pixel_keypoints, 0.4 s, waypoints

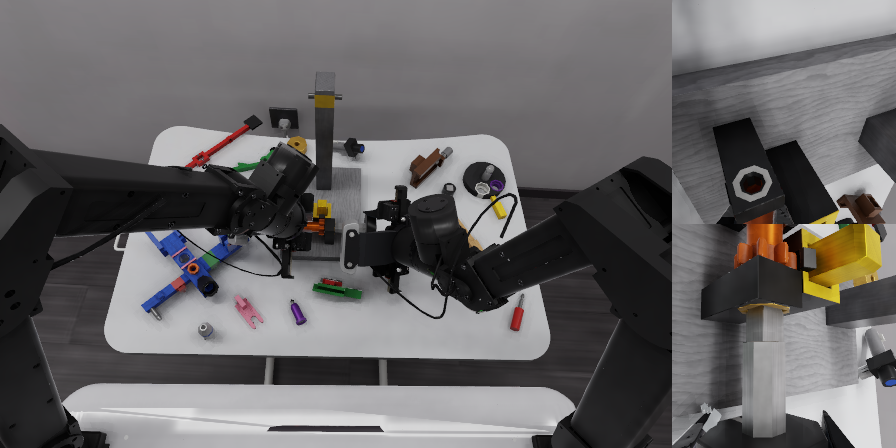R 55 8 734, -53 -23 82, 5 -97 -25, 50. L -49 3 721, 24 11 96, 4 -99 10, 17. Camera 700, 3 -48 -88

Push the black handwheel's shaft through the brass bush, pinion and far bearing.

R581536492534518488535494502 L444489500471493499471511501
